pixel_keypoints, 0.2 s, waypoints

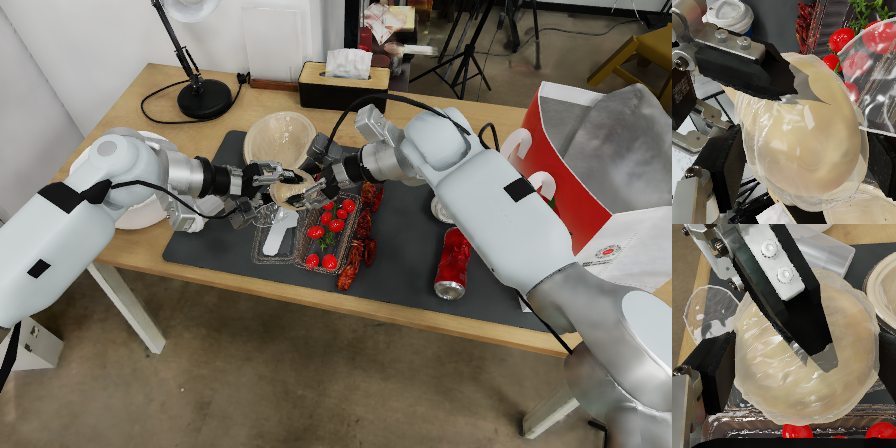R -82 -66 804, -78 17 61, 28 -77 57, 71. L -77 -64 805, 78 5 62, -55 52 65, 59. Camera 753, 0 -59 -80

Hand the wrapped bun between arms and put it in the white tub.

R506424501447480494465418505 L400439500450466497470432502
